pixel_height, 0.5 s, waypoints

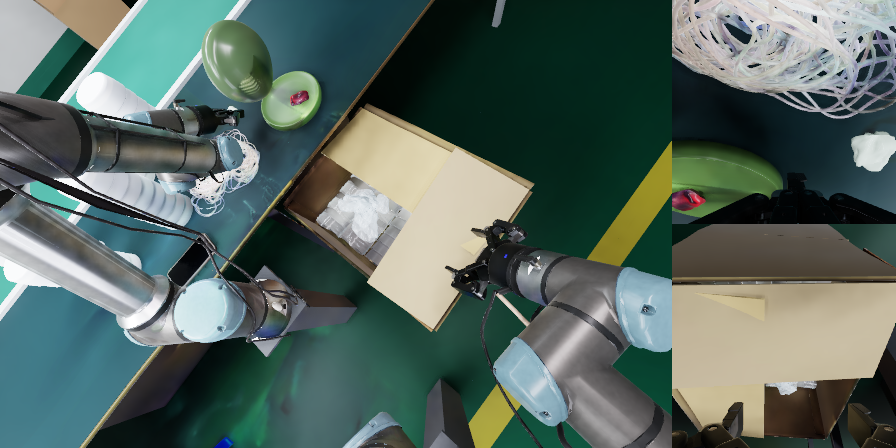R 62 637 112, -49 79 37, -61 0 -79, 87. L -511 639 565, 29 74 61, -90 0 43, 0. Camera 698, -29 92 27, 95 31 0

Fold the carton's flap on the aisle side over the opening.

R462251061500500500501 L242104048502505499499
